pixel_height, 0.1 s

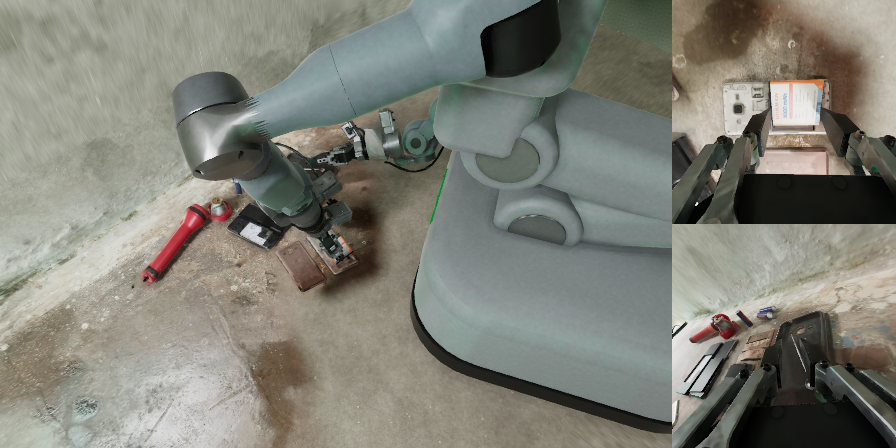R -65 984 1034, -95 32 5, 20 45 87, 21. L -1 989 741, 31 93 20, 52 2 -85, 52. Camera 1019, 0 77 64, 100 0 0

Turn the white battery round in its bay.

R313157045501500499501 L335251030500500500459
